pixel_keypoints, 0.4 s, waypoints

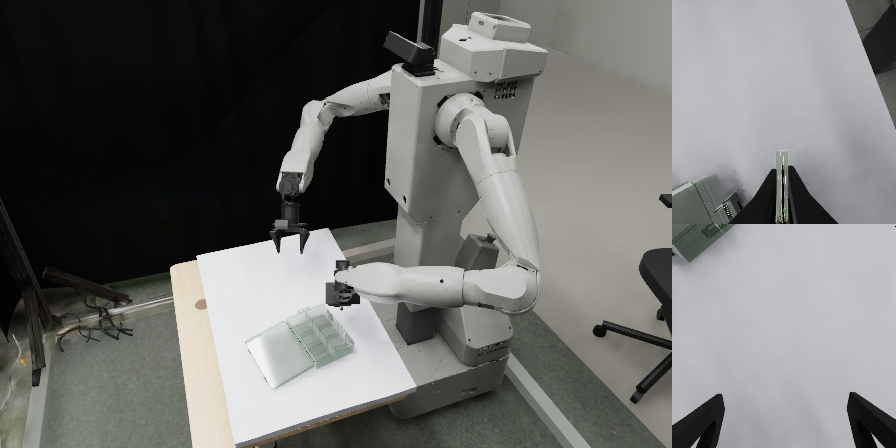R -153 88 1676, -1 100 2, -98 -1 20, 76. L 17 237 1560, -3 39 92, 100 0 3, 7. Camera 1131, 0 -83 -56

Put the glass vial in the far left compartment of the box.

R457501480471555482446557475 L512607476505621478500624474
